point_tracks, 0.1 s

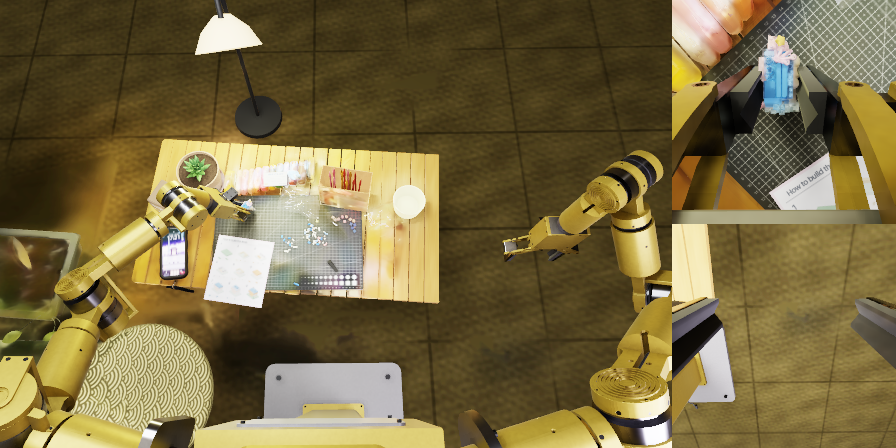R 459 81 1147, 2 35 94, 100 -1 -2, 91. L -274 -45 1437, 27 6 96, 73 64 -24, 25. Camera 1379, -2 -34 -94
0: (547.0, 242.1, 1.035)
1: (504.2, 258.0, 1.148)
2: (550.8, 257.5, 1.146)
10: (225.4, 205.0, 1.322)
11: (250.0, 213.7, 1.432)
12: (239.8, 204.2, 1.443)

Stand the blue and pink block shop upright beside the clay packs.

0: (546.9, 242.2, 1.035)
1: (504.1, 258.1, 1.149)
2: (550.7, 257.6, 1.146)
10: (225.6, 205.0, 1.324)
11: (247.4, 211.2, 1.437)
12: (242.9, 207.0, 1.442)
